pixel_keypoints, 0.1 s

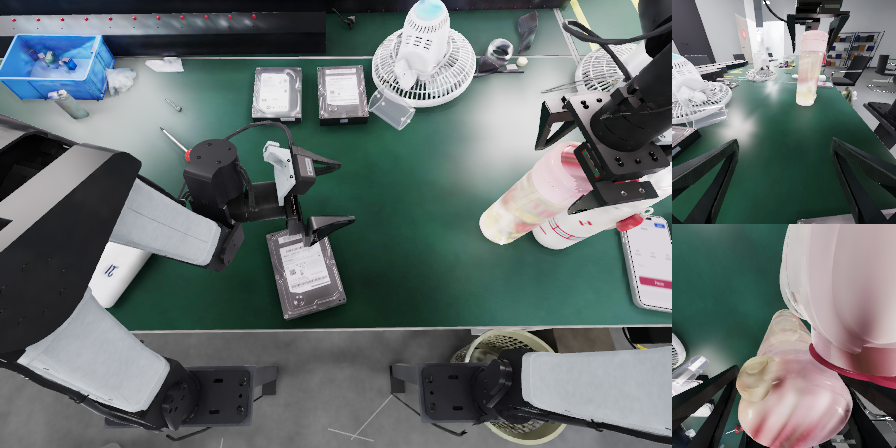R 297 -66 417, -1 38 92, 17 91 -37, 98. L 4 -51 503, 97 -14 21, 21 90 -39, 98. Camera 537, 1 -38 -92

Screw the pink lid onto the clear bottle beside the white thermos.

R846303363726337404764472425 L426466500511504498495405502
